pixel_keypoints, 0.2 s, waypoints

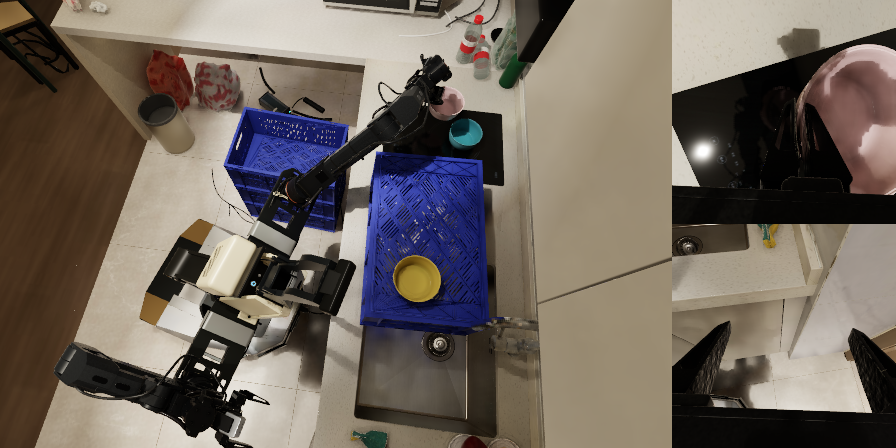R -195 488 932, 80 46 40, -33 88 -35, 95. L 321 -431 1282, 46 -14 88, 85 36 -39, 5. Camera 1181, 0 -36 -93

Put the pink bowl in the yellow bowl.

L581309556591316554587316551
